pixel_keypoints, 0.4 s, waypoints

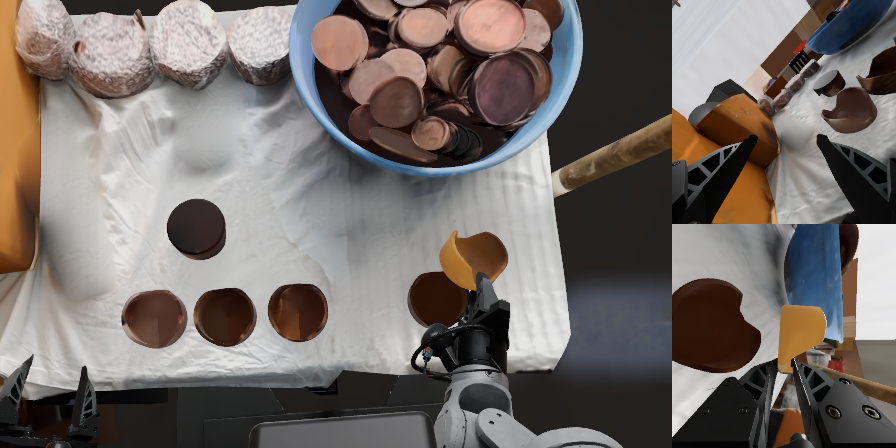R 209 84 994, 16 -71 68, 26 -64 -72, 18. L -379 194 927, 3 -89 45, 71 33 63, 79. Camera 1067, 0 -25 -97

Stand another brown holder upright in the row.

R674724494682627486687616498 L202851500258725501184702498
